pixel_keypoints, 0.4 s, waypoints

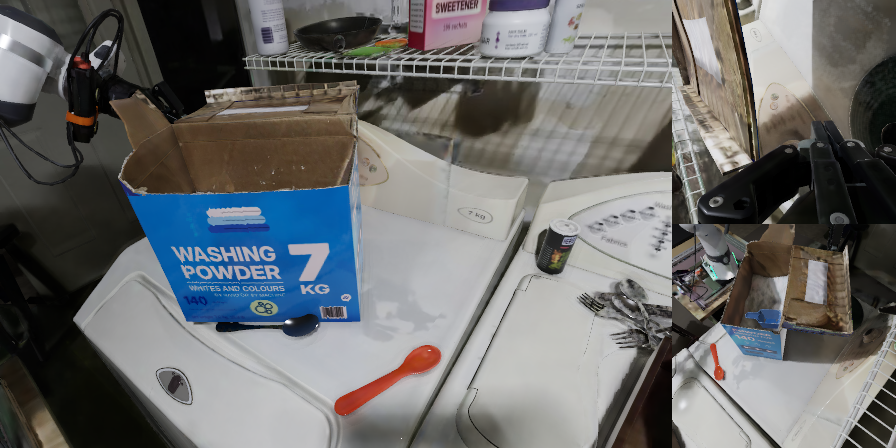R -279 -186 703, 91 36 20, -41 73 54, 0. Camera 446, -8 -82 -57

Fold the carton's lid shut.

R306322508369351502366368506
